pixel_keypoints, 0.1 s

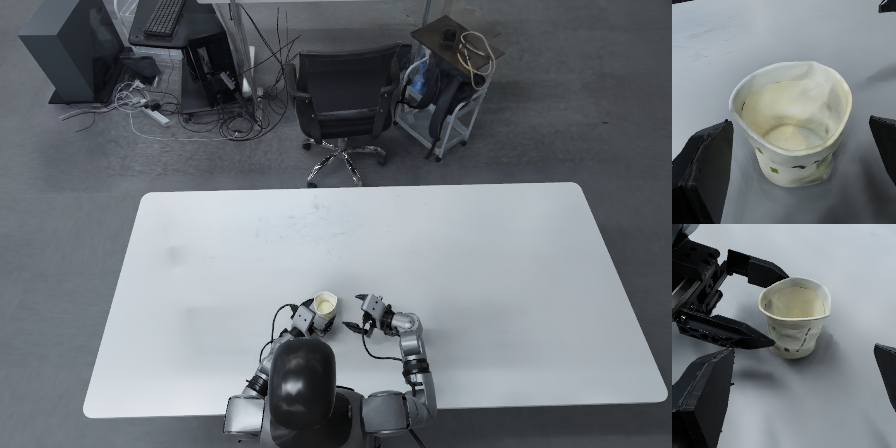R 46 244 1148, -83 -12 54, 43 -76 49, 79. L -40 252 1194, 60 -51 61, 79 50 -35, 79. Camera 1196, -1 -53 -85

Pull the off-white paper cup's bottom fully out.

R554644500508654498524604502 L447681465490654465461621468
